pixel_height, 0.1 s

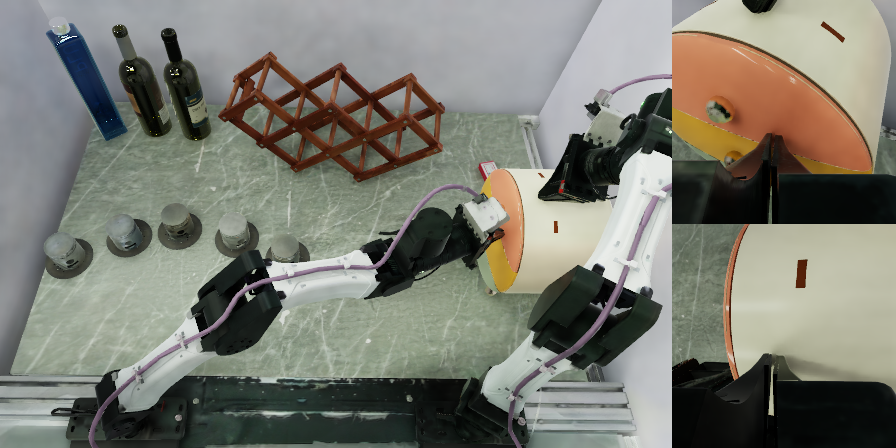R 396 672 485, -23 81 53, 95 32 -6, 0. L 325 741 441, 91 1 40, 40 0 -91, 0. Camera 944, 4 85 52, 100 -4 0

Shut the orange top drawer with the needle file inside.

R539198256494496506500 L501234202499501501500
